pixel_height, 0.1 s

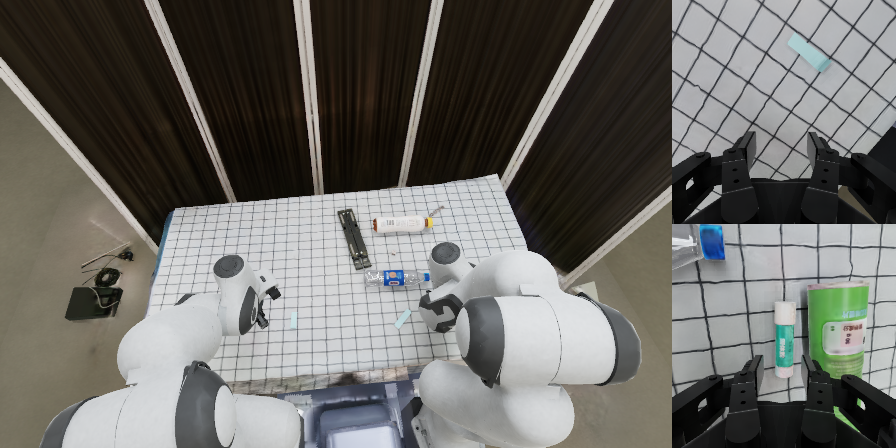R 331 1078 433, 26 97 0, 97 -26 0, 35. L -265 1044 379, 0 100 0, 60 0 -80, 46. Camera 1159, -2 82 57, 100 3 0

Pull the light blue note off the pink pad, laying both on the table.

R450302081500500500501 L270317100501475500501
